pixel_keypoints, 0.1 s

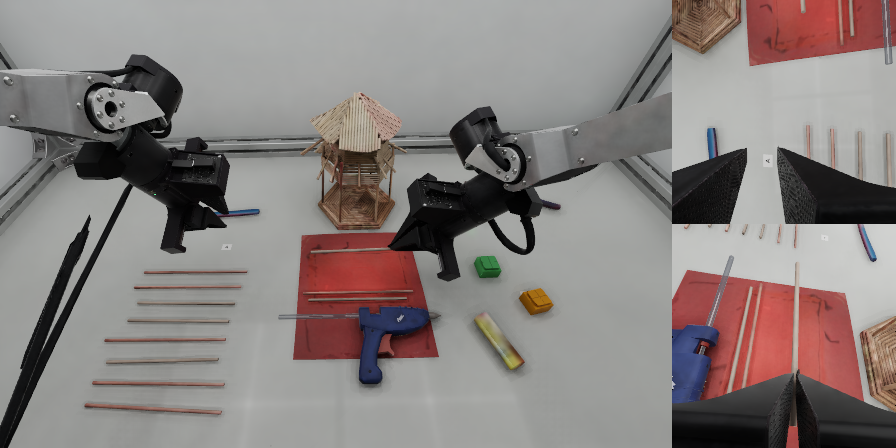R 97 35 518, -59 44 67, -2 -84 54, 3. L -178 -10 505, 28 40 87, -1 91 -41, 24. Camera 475, -1 -69 -72

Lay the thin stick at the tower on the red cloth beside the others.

R617494531558564511558550510 L288434545345525510351495519
